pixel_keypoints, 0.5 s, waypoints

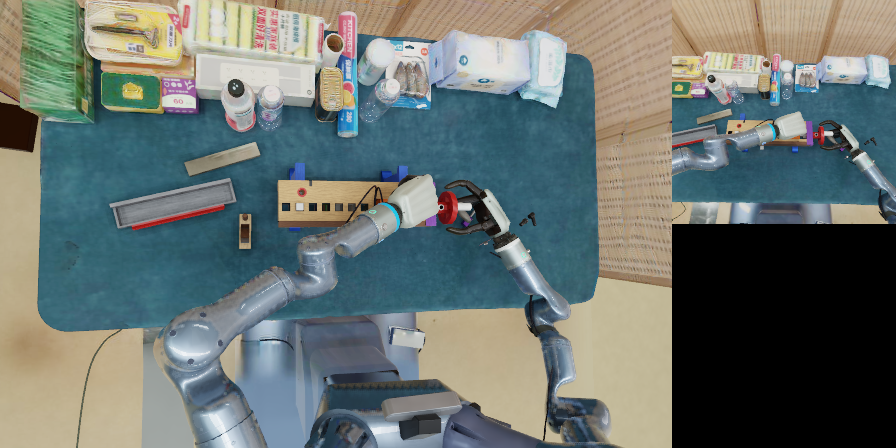R 252 -34 872, -92 -6 -40, 1 -99 11, 85, tips -24 78 136, -35 147 142, -40 78 98, -55 78 85, -68 79 71. L 141 -38 838, -12 3 99, 95 -30 13, 0, tips -9 101 104, 11 107 141, 17 79 86, 33 80 75, 51 81 71. Camera 948, 20 -4 -98

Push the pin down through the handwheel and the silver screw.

R672482489633513489632438490t500500500i500500500 L583466506567472505559476505t500500501i500499500l500500500
